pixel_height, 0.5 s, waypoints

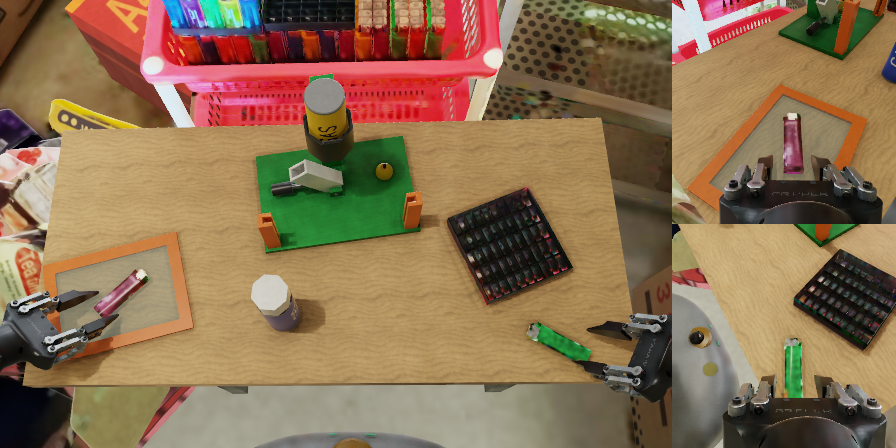R 272 799 124, -44 86 25, 50 0 87, 43. L -348 827 187, 51 70 49, 69 0 -72, 43. Camera 1364, -4 94 34, 100 4 0

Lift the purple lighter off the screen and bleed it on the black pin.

R587347565500500500502 L105305534500500500496
